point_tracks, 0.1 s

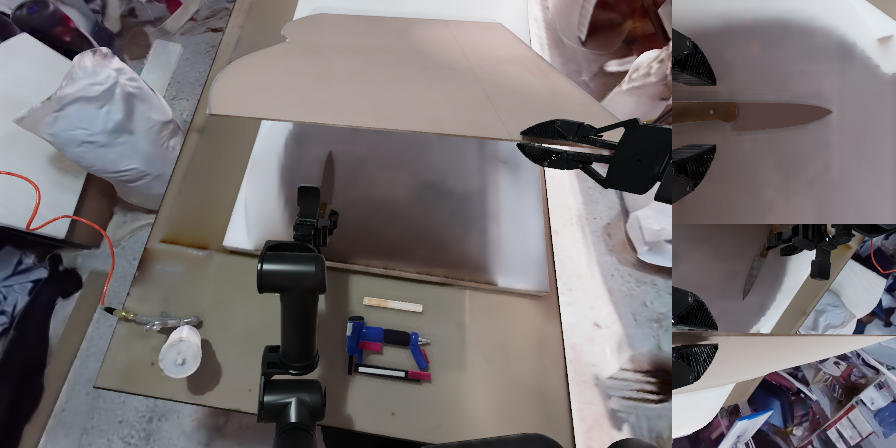R 291 -127 497, -67 -34 66, 6 -91 -41, 11. L -44 -29 917, 11 -36 93, 99 9 -8, 53. Camera 948, -5 -38 -92
0: (629.4, 156.1, 0.417)
1: (526.2, 150.2, 0.503)
2: (532.5, 129.0, 0.491)
10: (312.7, 229.8, 0.806)
11: (333.2, 214.8, 0.914)
12: (307.2, 212.6, 0.920)

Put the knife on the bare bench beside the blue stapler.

0: (629.4, 156.1, 0.417)
1: (527.3, 146.5, 0.501)
2: (531.3, 133.0, 0.493)
10: (312.9, 228.9, 0.811)
11: (333.3, 214.1, 0.920)
12: (307.4, 211.9, 0.926)
